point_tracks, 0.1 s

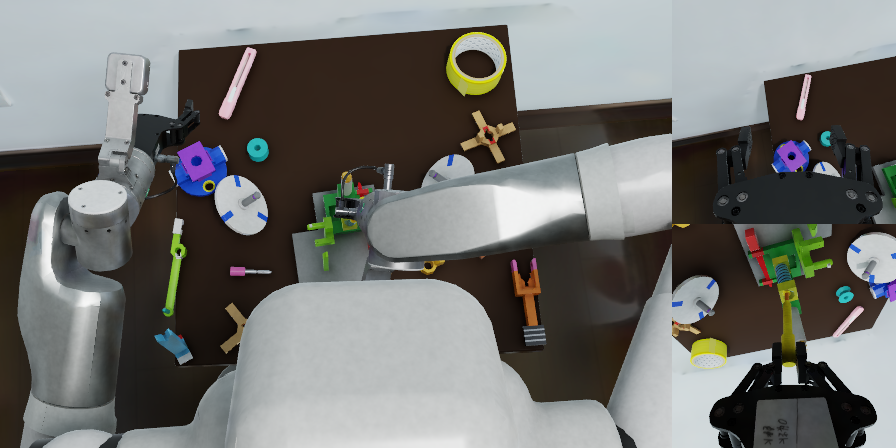R 36 -22 1110, -11 -9 99, -99 -8 -12, 12. L -228 -149 1073, 6 -61 79, 100 9 -1, 70. Camera 1291, 0 -28 -96
0: (378.0, 214.5, 0.992)
1: (375.1, 208.3, 1.112)
2: (351.3, 206.3, 1.108)
10: (134.6, 159.0, 0.978)
11: (193.0, 111.2, 1.072)
12: (123.4, 104.7, 1.073)

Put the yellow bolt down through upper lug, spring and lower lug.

0: (366.7, 205.5, 0.990)
1: (365.1, 198.0, 1.110)
2: (350.1, 198.0, 1.108)
